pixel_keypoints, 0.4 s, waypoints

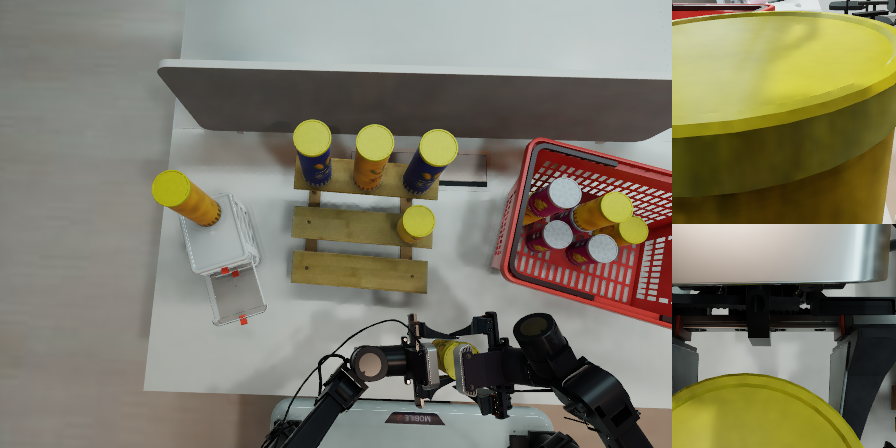R 224 249 752, -63 17 76, -3 -98 20, 87. L 230 259 799, 100 -3 5, 4 98 -21, 67. Camera 1079, -1 -19 -98

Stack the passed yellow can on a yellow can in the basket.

R685711500623725507620681493 L557703500619717505616680495
